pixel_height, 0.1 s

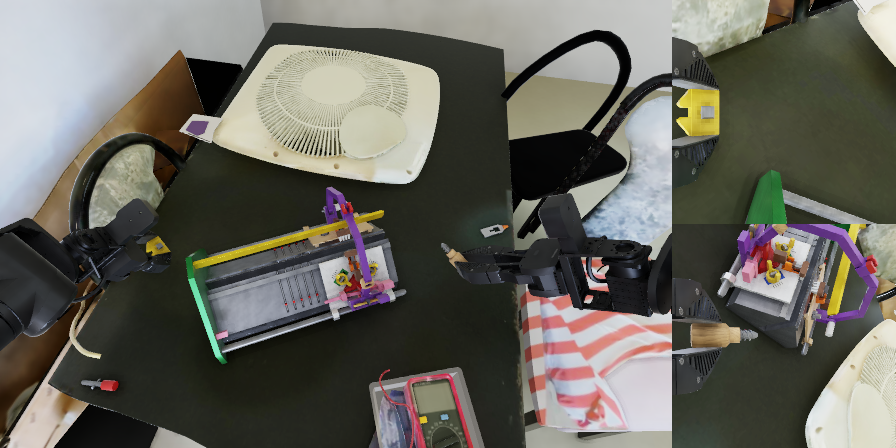R 242 615 345, -59 68 43, 66 10 75, 23. L -380 685 422, 1 81 58, 62 45 -64, 43. Camera 750, 0 82 58, 100 0 0

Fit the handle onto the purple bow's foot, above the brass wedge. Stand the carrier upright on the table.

R459272140489500501477 L156253065500514513457
